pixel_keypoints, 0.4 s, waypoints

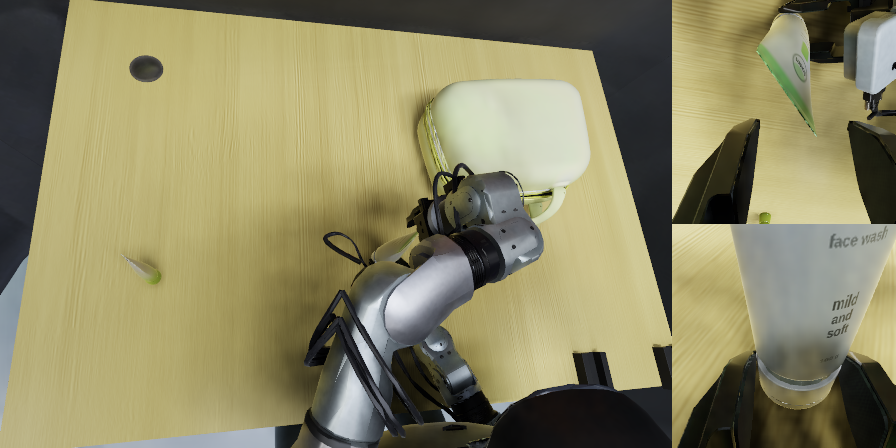R 88 68 742, -42 -77 48, 90 -32 29, 37. L 116 24 582, -26 30 92, 20 95 -25, 43. Camera 715, 19 -28 -94

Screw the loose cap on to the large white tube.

R578640497532563498556548495 L615484521578551519567494515
